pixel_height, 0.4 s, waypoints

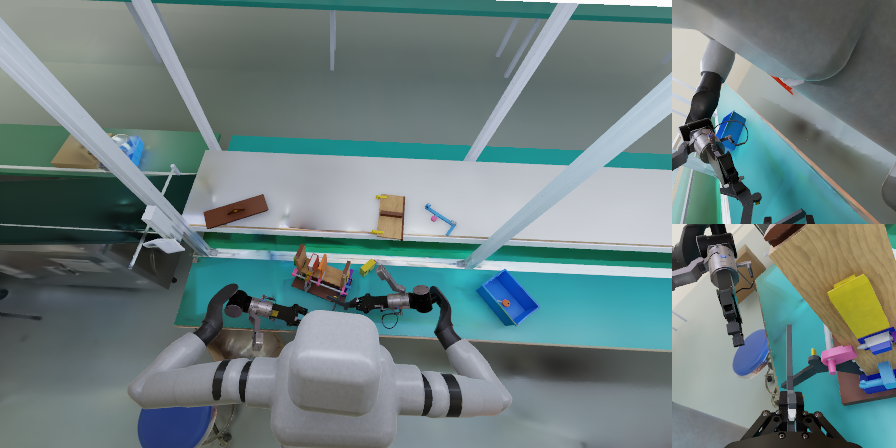R 82 1074 255, -94 34 1, 23 61 76, 6. L -88 1064 199, 93 32 -16, -35 78 -52, 32. Camera 1196, 1 87 49, 100 -2 0

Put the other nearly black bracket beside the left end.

R346306160458492523494 L307319132500500500501
